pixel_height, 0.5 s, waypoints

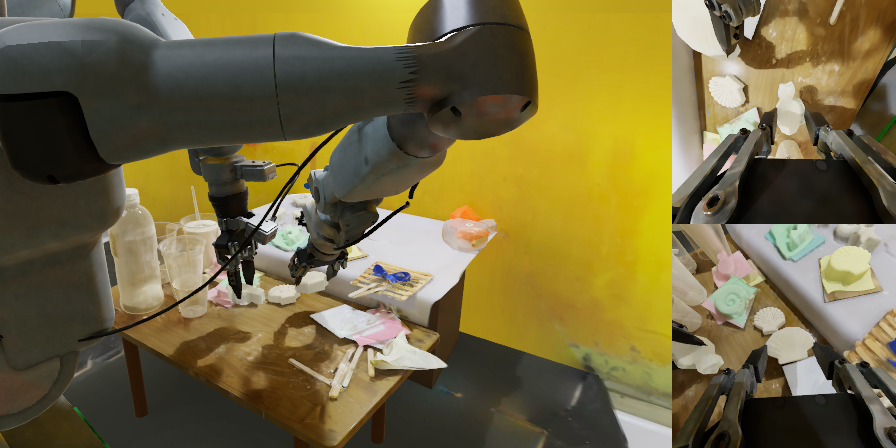R -44 473 897, -21 81 55, 93 -1 36, 60. L -166 465 846, 10 99 -4, -38 0 -92, 35. Camera 540, 0 37 93, 100 -1 0

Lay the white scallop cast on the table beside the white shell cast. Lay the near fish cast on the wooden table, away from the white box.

R306304018499494500465 L240319061499488499465
